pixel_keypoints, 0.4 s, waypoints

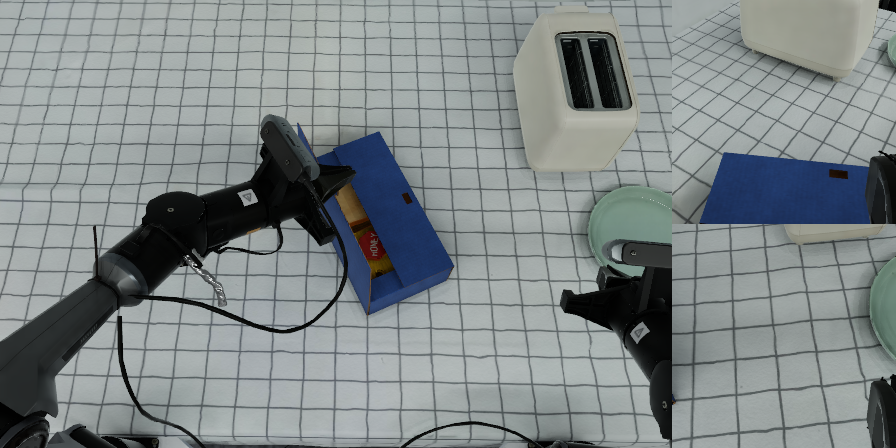R 328 64 694, 7 -37 93, 100 9 -4, 0. L 10 -60 719, 79 -30 54, 53 78 -34, 0. Camera 857, 0 -39 -92

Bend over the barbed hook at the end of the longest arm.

L434477533516447532507430531
